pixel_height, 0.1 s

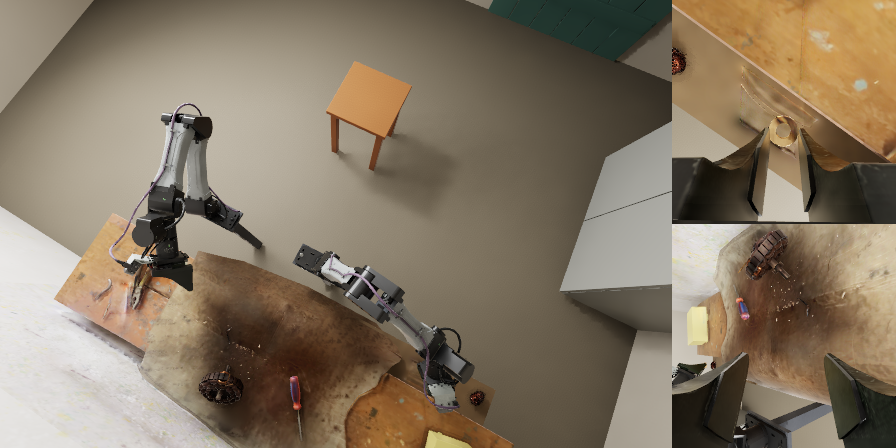R -442 999 62, 1 42 -91, -58 74 34, 69. L 297 1146 -236, 8 64 -76, -99 -2 -12, 26. Camera 1278, 0 97 23, 100 0 0

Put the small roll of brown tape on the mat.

R185284278501500500501 L411398153498500498474
